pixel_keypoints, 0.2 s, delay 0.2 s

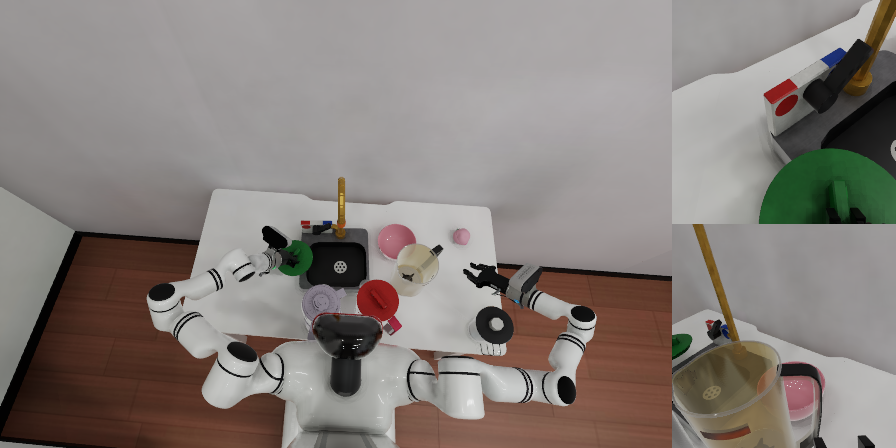R 437 147 1148, -57 -31 76, 77 -52 37, 28. L -157 116 1288, 32 -1 95, 79 56 -26, 12. Camera 1345, 0 -42 -91

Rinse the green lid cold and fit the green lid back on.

R668592500628575499639560502 L458548487477550486473544485
